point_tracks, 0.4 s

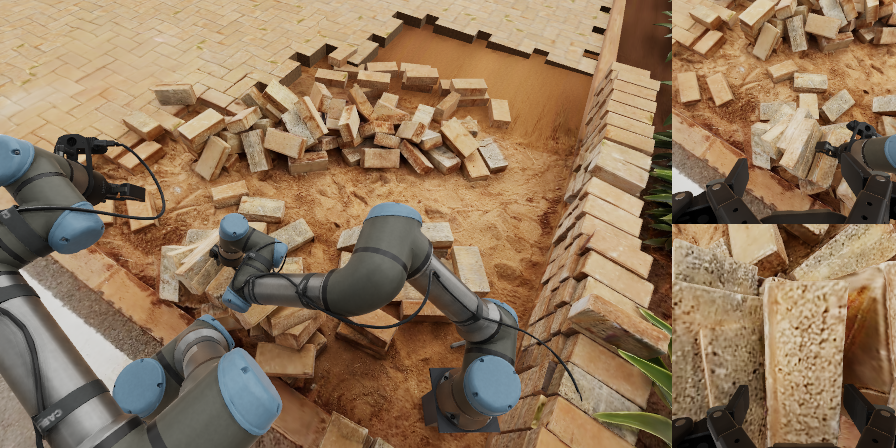R -358 159 1181, -26 49 83, 86 51 -3, 88. L -497 -60 814, -1 9 100, 100 -1 1, 88. Camera 1360, 1 -57 -82
0: (231.3, 255.9, 1.081)
1: (217.7, 262.6, 1.183)
2: (244.5, 278.6, 1.179)
10: (88.6, 188.2, 0.694)
11: (147.6, 198.0, 0.814)
12: (101.6, 198.6, 0.813)

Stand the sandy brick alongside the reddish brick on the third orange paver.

0: (228.6, 258.5, 1.087)
1: (219.1, 267.5, 1.192)
2: (242.9, 281.5, 1.181)
